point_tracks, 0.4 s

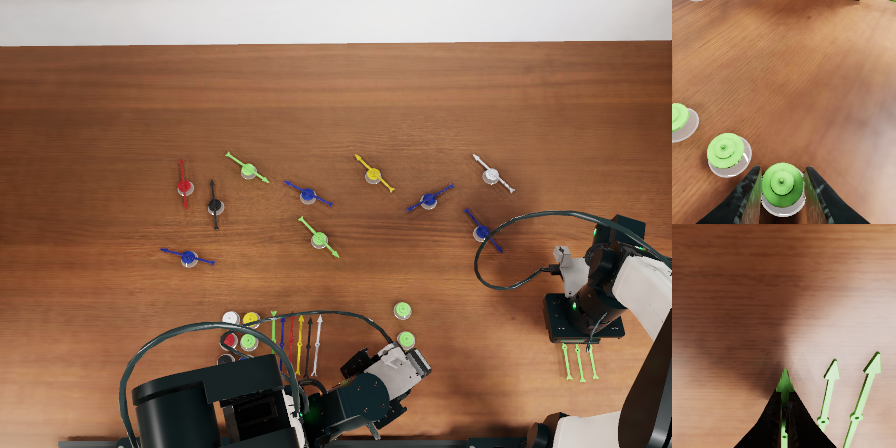R 354 170 881, 0 47 88, 100 -1 0, 3. L 109 217 858, 71 -21 68, 54 78 -32, 23. Camera 897, -1 -38 -92
0: (593.7, 307.0, 0.775)
1: (555.7, 333.2, 0.881)
2: (570.3, 333.1, 0.881)
10: (353.5, 400.2, 0.776)
11: (416.0, 379.2, 0.851)
12: (399.4, 354.7, 0.865)

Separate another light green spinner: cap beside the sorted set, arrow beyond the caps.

0: (593.4, 307.8, 0.775)
1: (549.0, 334.3, 0.881)
2: (577.0, 334.1, 0.881)
10: (352.9, 400.3, 0.777)
11: (417.8, 383.0, 0.849)
12: (396.1, 351.1, 0.868)
